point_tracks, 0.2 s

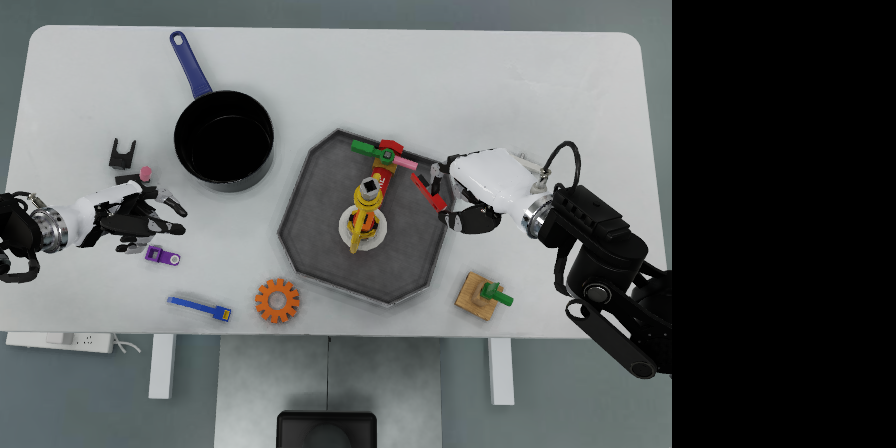R 138 -28 803, -68 32 66, -29 -94 16, 22, tips -54 116 196, -56 175 187, -64 128 153, -84 130 144, -104 131 134. L -206 -3 800, 98 3 20, -15 -57 81, 32, tips 38 125 192, 44 184 194, 56 131 159, 76 135 150, 96 137 141. Camera 993, 0 -24 -97
0: (516.4, 169.1, 0.724)
1: (443.2, 217.9, 0.799)
2: (433.3, 189.0, 0.806)
3: (-0.054, 0.116, 0.196)
4: (-0.056, 0.175, 0.187)
5: (-0.064, 0.128, 0.153)
6: (-0.084, 0.130, 0.144)
7: (-0.104, 0.131, 0.134)
10: (88.1, 219.3, 0.776)
11: (184.0, 211.3, 0.821)
12: (181.7, 233.4, 0.779)
13: (0.038, 0.125, 0.192)
14: (0.044, 0.184, 0.194)
15: (0.056, 0.131, 0.159)
16: (0.076, 0.135, 0.150)
17: (0.096, 0.137, 0.141)

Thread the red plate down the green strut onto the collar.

0: (497.3, 162.3, 0.671)
1: (422.3, 211.7, 0.750)
2: (415.6, 197.4, 0.752)
10: (114.7, 222.8, 0.753)
11: (211.8, 204.7, 0.792)
12: (209.4, 227.1, 0.740)
13: (0.039, 0.124, 0.192)
